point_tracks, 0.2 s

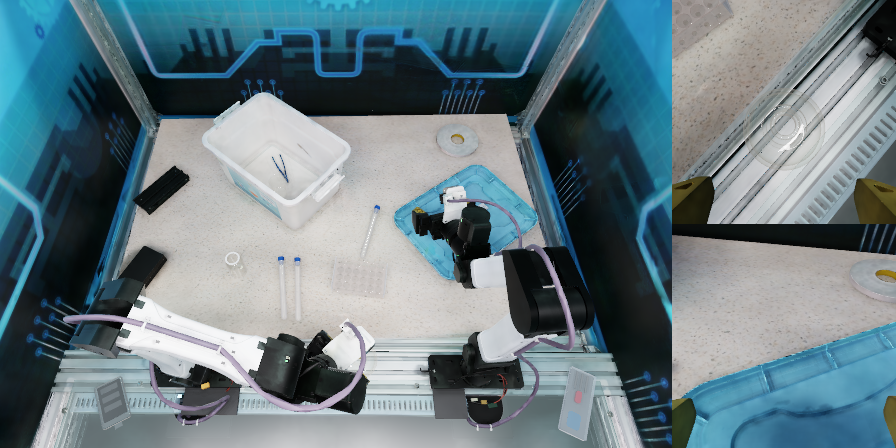R 256 -42 1025, -20 -59 78, 97 -21 8, 93. L 17 267 790, 43 11 90, 67 63 -40, 68. Camera 953, 0 -50 -87
0: (458.4, 236.5, 0.931)
1: (416.4, 211.9, 1.020)
2: (459.1, 202.5, 1.030)
10: (315.8, 375.0, 0.682)
11: (360.6, 379.2, 0.773)
12: (329.9, 344.4, 0.807)

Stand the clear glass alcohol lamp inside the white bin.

0: (458.4, 236.5, 0.931)
1: (416.4, 211.8, 1.020)
2: (459.1, 202.4, 1.029)
10: (321.8, 379.0, 0.694)
11: (365.5, 379.1, 0.787)
12: (333.8, 344.9, 0.819)
